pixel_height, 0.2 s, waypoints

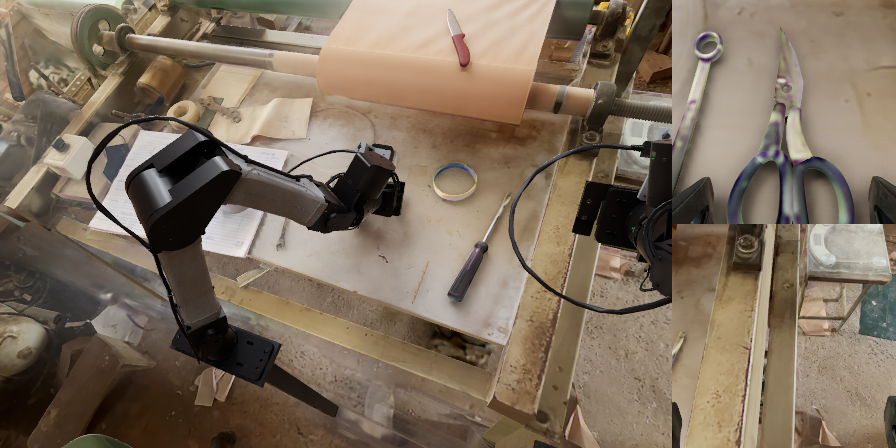R 289 504 292, 27 68 68, 93 -1 -37, 98. L -50 684 512, 26 65 71, 93 2 -36, 76. Camera 700, -18 83 53, 98 21 0

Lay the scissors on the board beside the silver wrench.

R636208196500500500501 L381185020503497499502
